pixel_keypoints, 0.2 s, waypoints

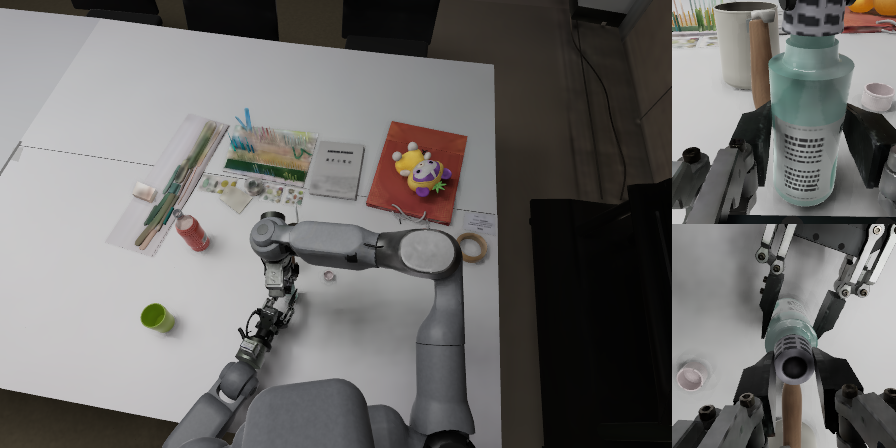R -143 171 1169, 0 46 89, -100 4 -2, 26. L -141 198 1232, 38 -73 57, 93 33 -19, 41. Camera 1238, -2 -46 -89

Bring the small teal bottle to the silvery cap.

R447568505457592502446588507 L435648500461602501447593499
